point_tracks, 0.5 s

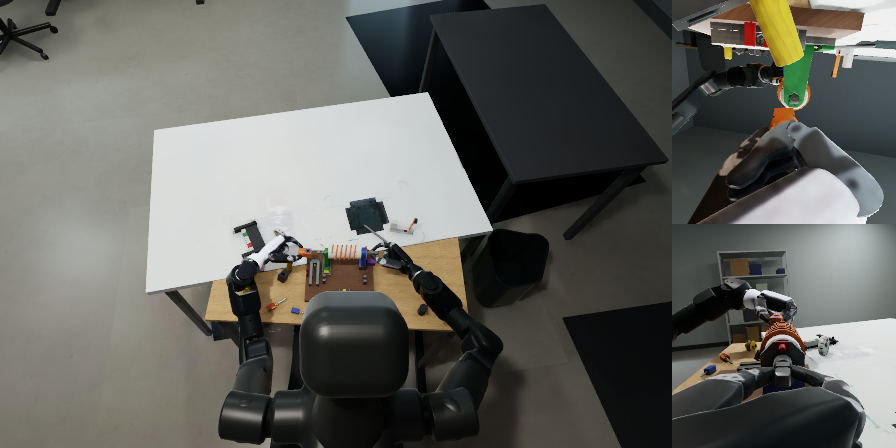R 122 96 1324, -99 -9 -8, 3 -81 58, 11, tips -22 109 162, -23 142 179, -27 98 112, -47 103 114, -64 103 107. L -117 91 1301, 100 6 1, 4 -81 59, 28, tips 47 108 158, 49 161 162, 42 111 103, 62 113 95, 77 117 89. Camera 1272, 0 -52 -85
0: (407.4, 255.6, 1.333)
1: (372.4, 256.7, 1.315)
2: (372.2, 248.7, 1.333)
3: (-0.022, 0.109, 0.162)
4: (-0.023, 0.142, 0.179)
5: (-0.027, 0.098, 0.112)
6: (-0.047, 0.103, 0.114)
7: (-0.064, 0.103, 0.107)
10: (264.0, 249.5, 1.299)
11: (301.1, 245.6, 1.315)
12: (299.7, 258.0, 1.287)
13: (0.047, 0.108, 0.158)
14: (0.049, 0.161, 0.162)
15: (0.042, 0.111, 0.103)
16: (0.062, 0.113, 0.095)
17: (0.077, 0.117, 0.089)

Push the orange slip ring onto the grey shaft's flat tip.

0: (407.5, 256.4, 1.334)
1: (372.5, 255.9, 1.319)
2: (372.4, 250.8, 1.331)
4: (-0.023, 0.142, 0.178)
10: (266.0, 251.2, 1.316)
11: (302.2, 249.5, 1.321)
12: (301.8, 254.6, 1.309)
